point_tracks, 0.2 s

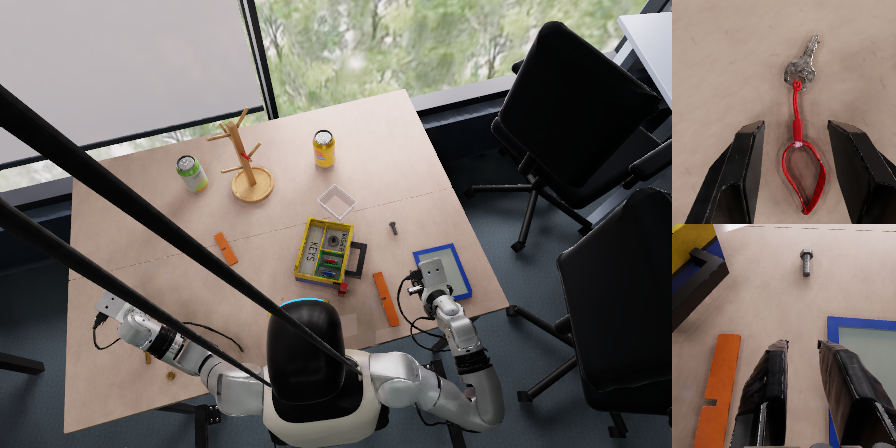R 197 118 994, -26 -46 85, 95 -29 13, 18. L -504 227 1009, -54 16 83, 41 -81 42, 36. Camera 1041, -2 -46 -89
0: (440.0, 303.2, 0.892)
1: (409.4, 274.8, 0.992)
2: (423.7, 270.1, 0.997)
10: (139.2, 317.3, 0.910)
11: (139.6, 305.6, 1.021)
12: (125.6, 326.1, 0.998)

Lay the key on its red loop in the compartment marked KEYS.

0: (440.0, 303.0, 0.892)
1: (409.3, 274.7, 0.992)
2: (423.8, 269.9, 0.997)
10: (138.7, 316.6, 0.920)
11: (138.9, 305.3, 1.031)
12: (125.3, 325.2, 1.008)
